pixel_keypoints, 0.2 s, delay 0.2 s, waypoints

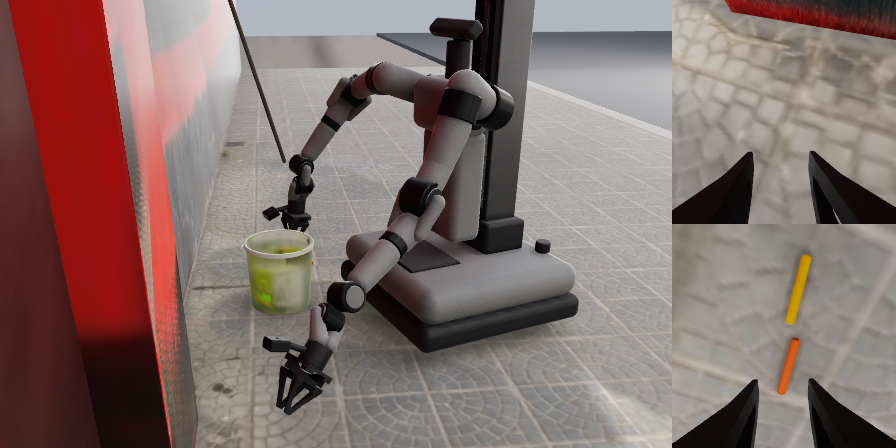R -139 47 2122, -11 95 30, -49 -31 81, 32. L -98 353 1271, -51 83 -22, -48 -7 87, 35. Base. Camera 876, 0 -94 -34

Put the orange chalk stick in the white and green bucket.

R463479509462535506456526511 L482690500444764498455776502
